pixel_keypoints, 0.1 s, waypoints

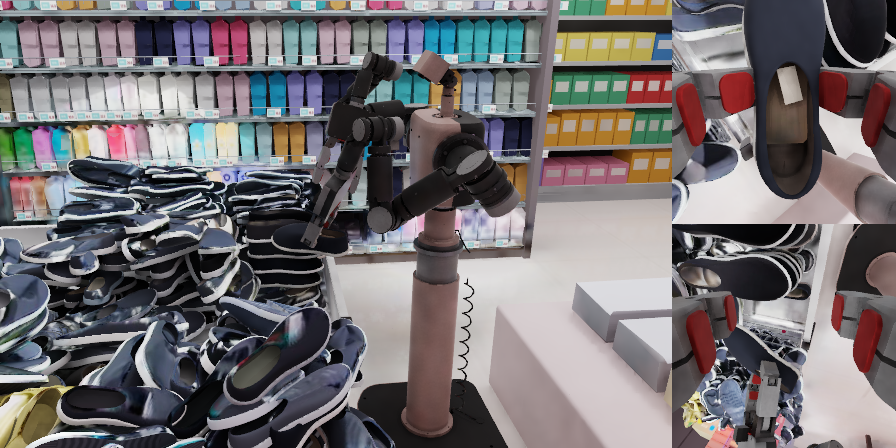R -8 -125 1933, -27 96 9, 94 25 22, 106. L -64 43 1754, -31 67 68, 45 -53 72, 25. Camera 1015, 0 -94 -34

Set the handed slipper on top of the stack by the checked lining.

R508390500480436501514449499 L492467499482505495478511506
